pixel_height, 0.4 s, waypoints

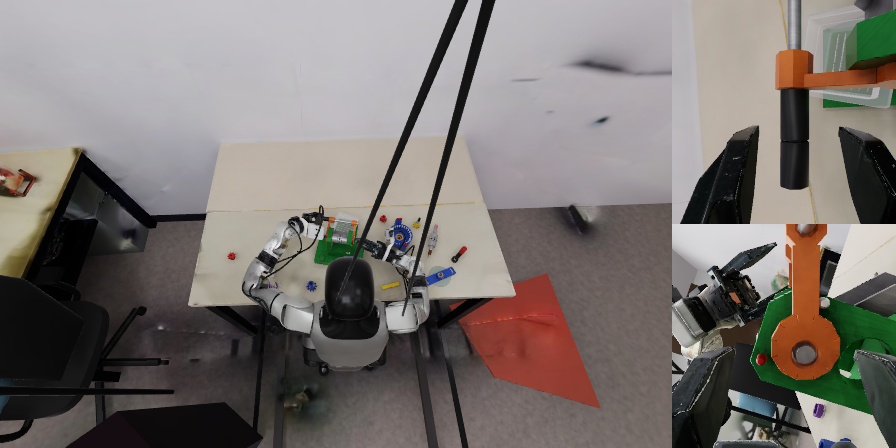R 71 978 476, -91 -12 40, 3 94 34, 62. L -68 950 549, 62 57 54, -12 75 -65, 40. Camera 1119, -1 87 49, 100 1 0

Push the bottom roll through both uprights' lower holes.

R387248120495525463500 L287233148526499534501
